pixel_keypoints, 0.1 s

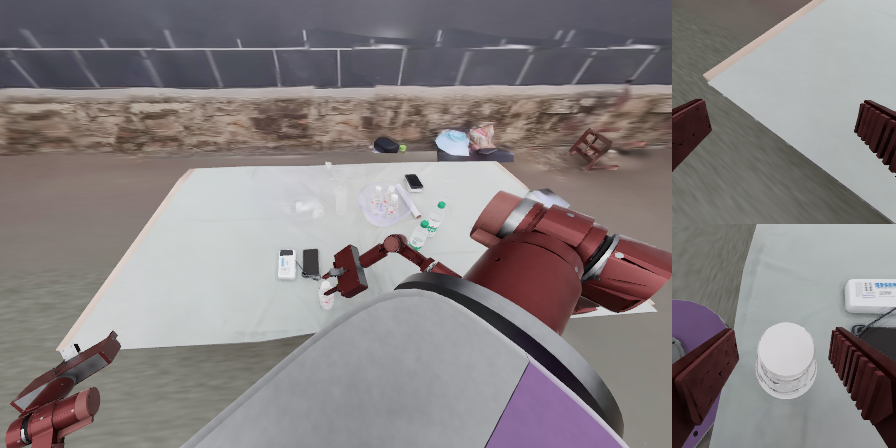R -34 226 812, -70 55 45, -15 -73 66, 57. L -730 370 656, -52 -4 85, 76 -47 44, 92. Base. Head -40 48. Camera 927, 0 -67 -74

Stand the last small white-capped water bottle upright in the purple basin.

R514568501491597519490585484 L239720500281664500235704500 E500499
